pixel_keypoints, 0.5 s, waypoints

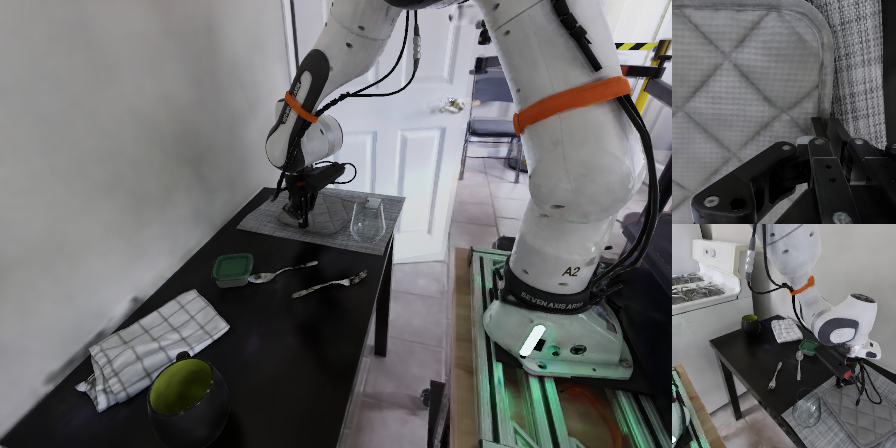R -94 -2 964, 3 84 54, -54 47 -70, 10. Camera 534, -4 -84 -53

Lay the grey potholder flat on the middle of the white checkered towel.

R473363461479424460474429466
